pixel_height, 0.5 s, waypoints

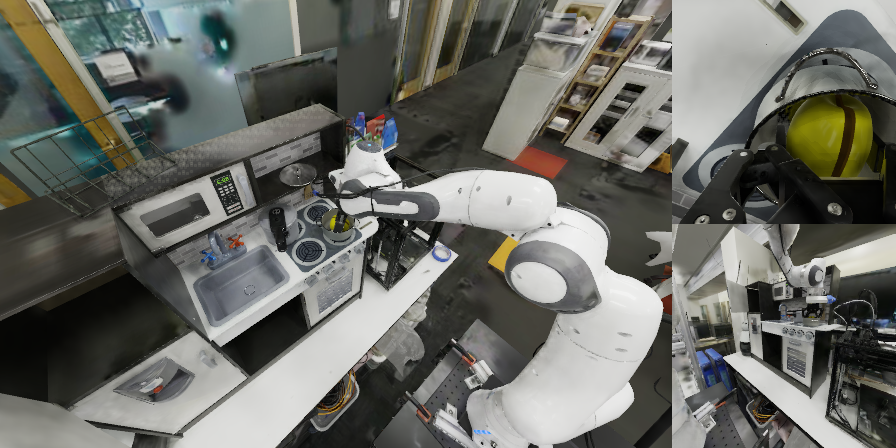R -1 698 625, -25 97 5, -19 0 -98, 64. Camera 987, -1 74 67, 100 1 0

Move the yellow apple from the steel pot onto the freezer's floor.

R338227289499499500499
